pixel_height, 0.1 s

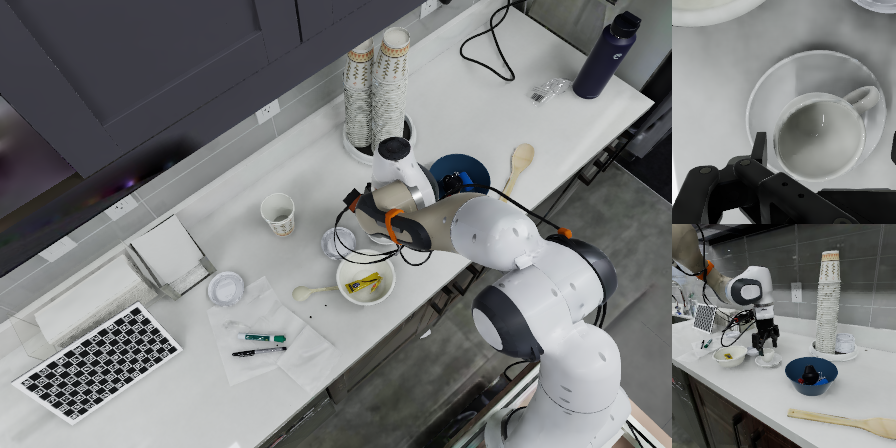R 82 1186 590, 0 100 0, -66 -1 75, 88. Camera 1241, -4 90 44, 100 5 0

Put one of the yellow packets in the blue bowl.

R386216091499502500460
